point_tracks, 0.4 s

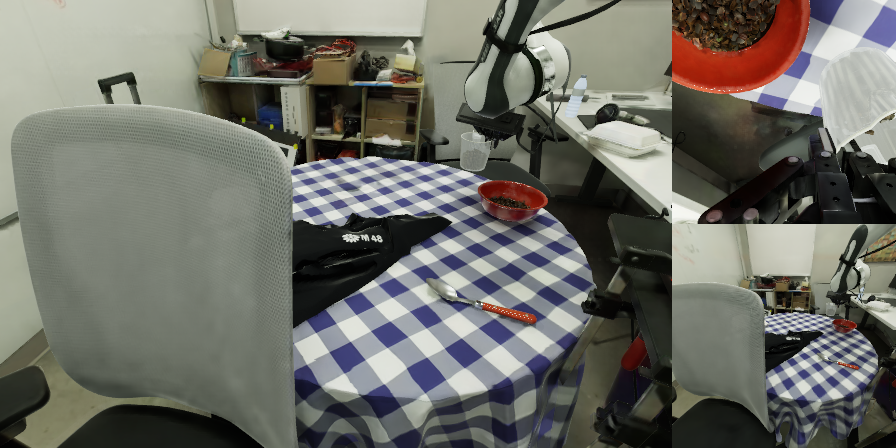R 406 -209 921, 24 53 82, -79 -38 48, 6. Camera 470, 0 -85 -53
0: (497.9, 107.3, 0.823)
1: (496.5, 145.4, 0.915)
2: (486.6, 142.6, 0.927)

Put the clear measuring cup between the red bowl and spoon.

0: (519.4, 121.8, 0.704)
1: (516.5, 164.2, 0.794)
2: (508.0, 161.0, 0.805)
